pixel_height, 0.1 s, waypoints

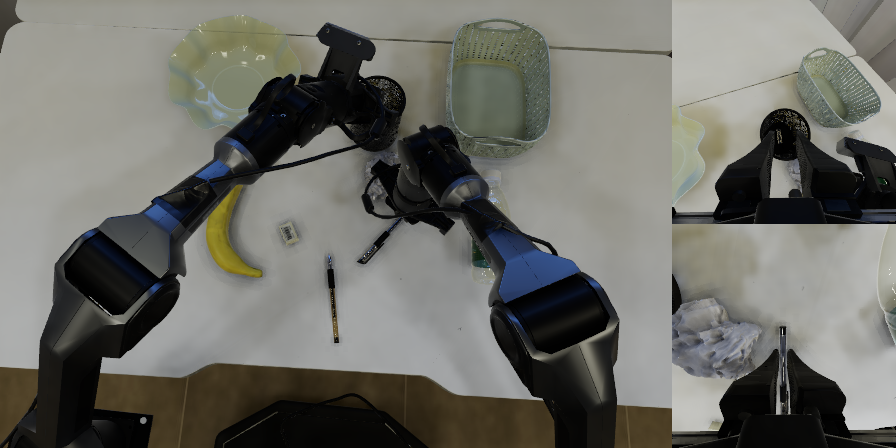R 112 850 276, 0 100 -1, 73 -1 -69, 8. L 47 725 413, 45 73 51, 85 -17 -50, 25. Camera 863, 0 96 29, 100 0 0

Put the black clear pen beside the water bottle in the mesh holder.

R408208028501500500492 L349095162509506499503
